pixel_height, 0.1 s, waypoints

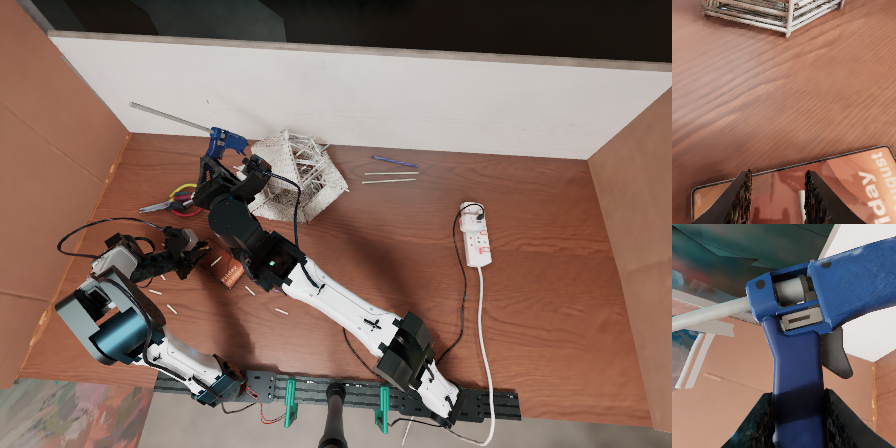R -235 503 343, -48 -4 88, 32 92 21, 23. L -360 837 294, 66 55 51, 64 -6 -76, 23. Camera 914, 0 92 40, 100 0 0

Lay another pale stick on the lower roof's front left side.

R209165413500501499477 L203257073502495504501
